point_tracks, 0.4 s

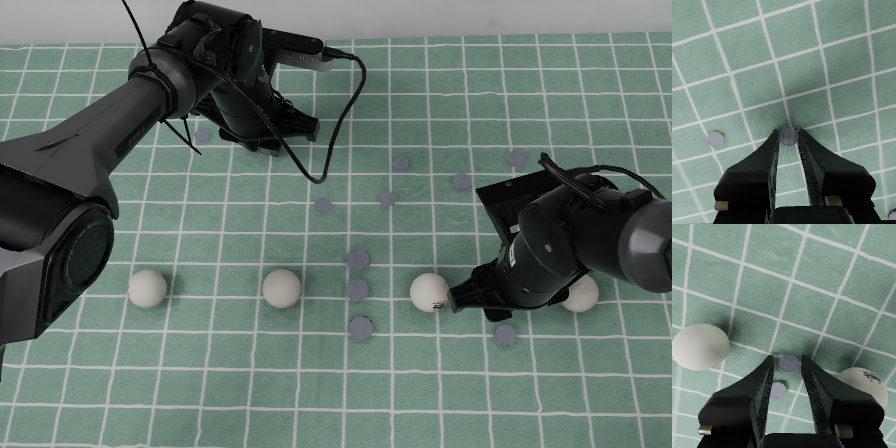R 177 76 716, 1 36 93, 96 -27 9, 32. L -83 -96 820, 9 30 95, 96 23 -16, 21. Camera 689, -4 -47 -88
0: (537.5, 262.0, 0.604)
1: (483.9, 305.1, 0.713)
2: (531.3, 290.9, 0.718)
10: (243.6, 93.7, 0.706)
11: (281.7, 145.9, 0.816)
12: (249.1, 138.5, 0.823)

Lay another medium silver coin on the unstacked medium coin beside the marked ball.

0: (572.7, 208.7, 0.586)
1: (512.4, 262.4, 0.695)
2: (562.3, 251.0, 0.698)
10: (248.0, 85.5, 0.684)
11: (281.9, 139.8, 0.795)
12: (257.3, 133.9, 0.800)
